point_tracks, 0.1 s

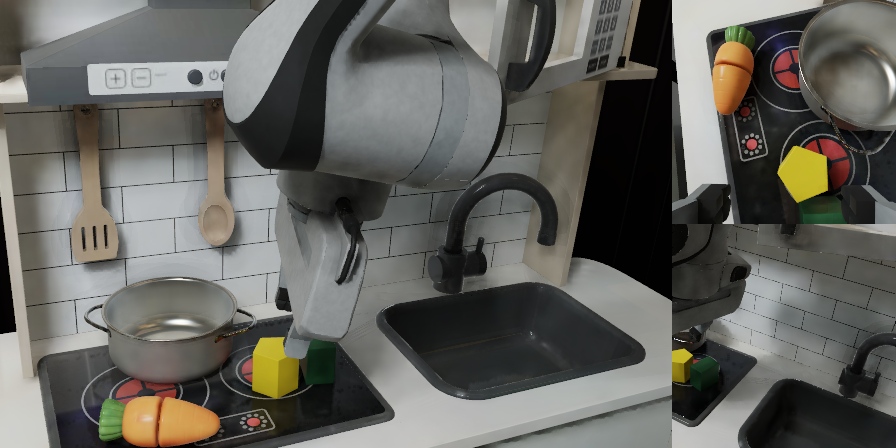R -37 79 642, -29 90 33, -16 -38 91, 62. Camera 460, 6 -92 -38
0: (332.8, 187.2, 0.603)
1: (297.0, 343.7, 0.604)
2: (286.6, 295.1, 0.679)

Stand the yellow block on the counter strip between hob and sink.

0: (326.1, 189.4, 0.609)
1: (292.1, 345.1, 0.610)
2: (280.2, 295.6, 0.686)
